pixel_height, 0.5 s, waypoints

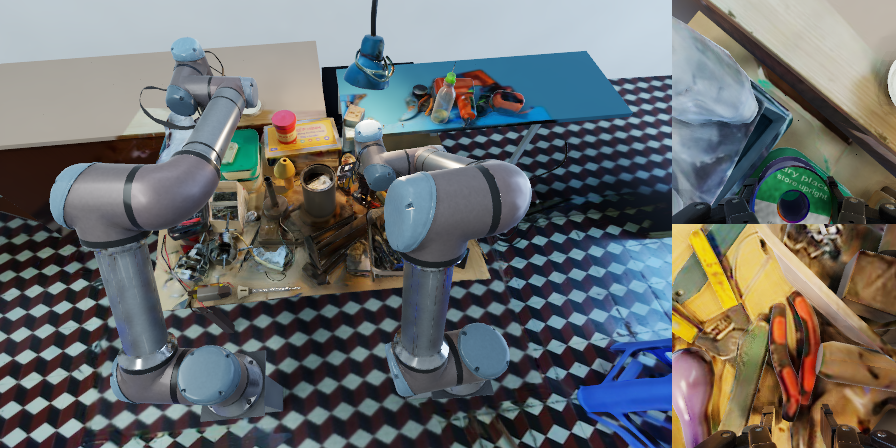R 103 986 670, 7 100 -6, -69 1 -73, 40. L -384 838 855, 1 100 8, 71 -6 70, 57. Camera 1006, -1 86 50, 100 1 0

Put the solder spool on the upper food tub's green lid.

R368201016500500500501 L224132159500500500460
